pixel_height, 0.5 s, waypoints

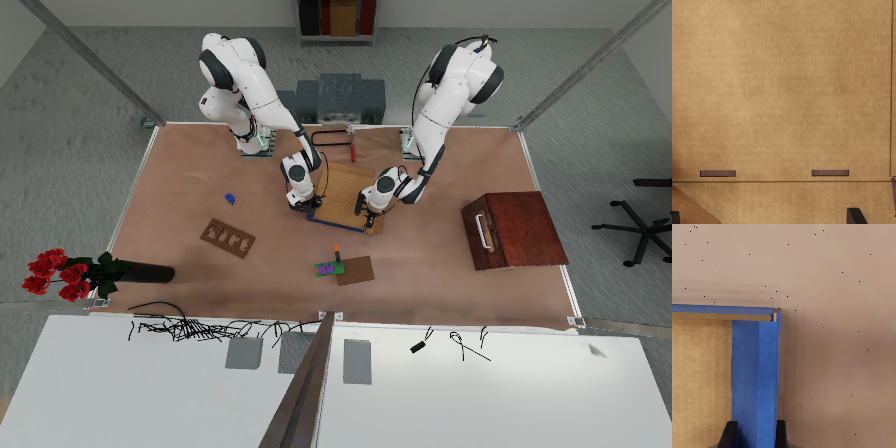R -149 1031 438, 4 100 0, -98 4 21, 23. L 168 1015 364, -6 100 -2, 24 3 97, 88. Camera 1063, -1 95 31, 100 1 0

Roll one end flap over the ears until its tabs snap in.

R312207027500501504499 L369215041504499499501
